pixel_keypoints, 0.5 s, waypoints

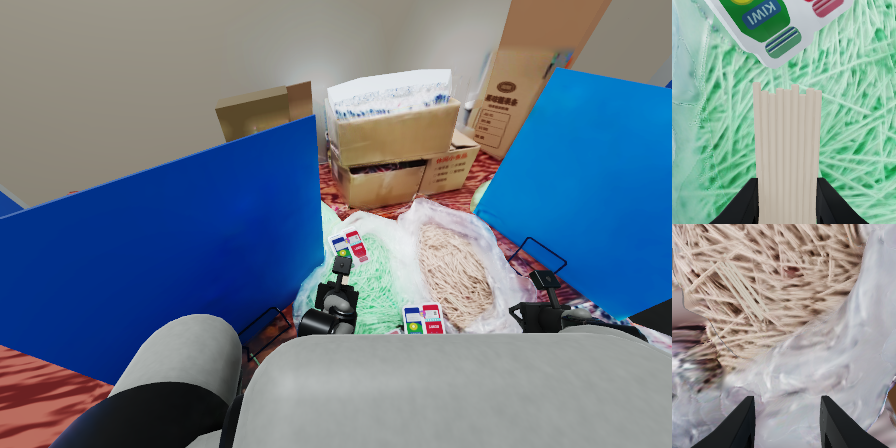R 478 230 592, -1 17 99, 100 0 1, 27. L 17 183 639, 18 -4 98, 97 18 -17, 23. Base. Camera 792, 0 -70 -72

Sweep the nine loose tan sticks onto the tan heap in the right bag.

R726649500670630500691631500 L498621500512599501500594499 B502498471
